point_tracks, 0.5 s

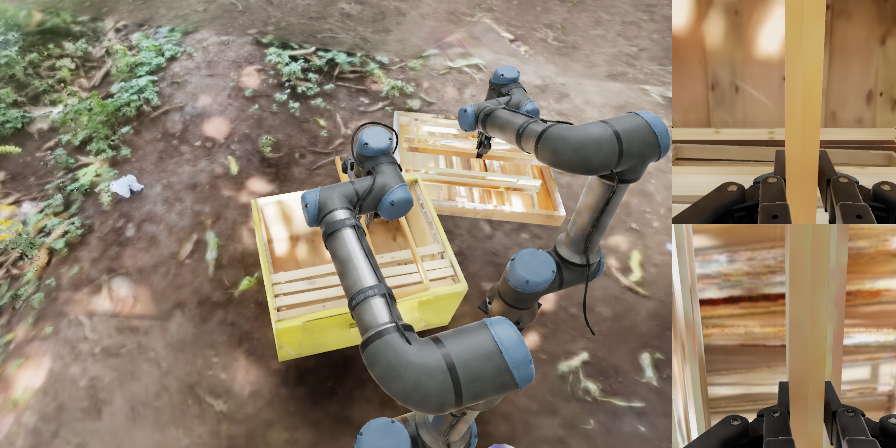R 484 -242 1711, -3 63 78, -10 77 -62, 23. L 66 2 1311, -5 57 82, 97 -17 18, 23. Camera 1349, 0 -61 -79
0: (488.7, 124.8, 1.617)
1: (478.8, 148.1, 1.724)
2: (479.7, 156.8, 1.697)
10: (366.2, 196.5, 1.213)
11: (369.4, 223.5, 1.315)
12: (353.6, 226.2, 1.308)

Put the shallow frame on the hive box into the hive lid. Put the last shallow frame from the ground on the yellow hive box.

0: (485.6, 134.6, 1.652)
1: (475.9, 159.2, 1.752)
2: (476.4, 163.2, 1.739)
10: (365.8, 204.0, 1.235)
11: (365.0, 230.8, 1.335)
12: (357.5, 232.1, 1.331)
